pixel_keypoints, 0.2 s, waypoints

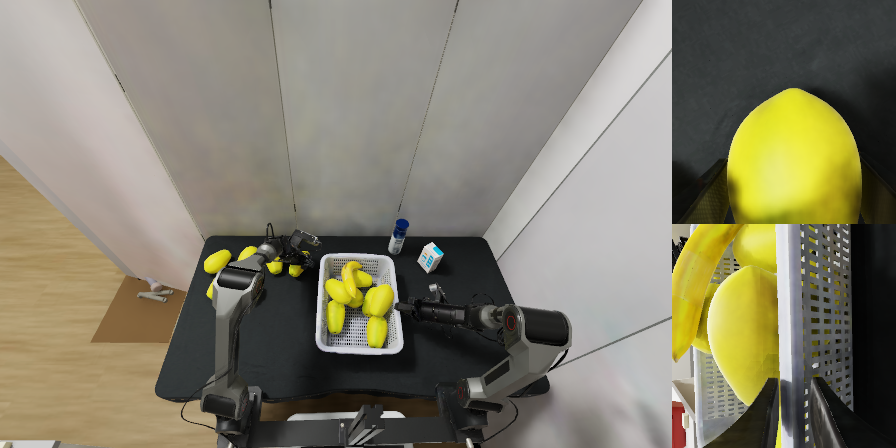R 205 268 924, -79 5 61, 53 56 63, 14. L -137 139 1105, 21 33 92, 88 34 -33, 67. Camera 977, 3 -64 -76

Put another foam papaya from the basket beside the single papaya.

R601632501562622505565627498 L454543498476561496453546501
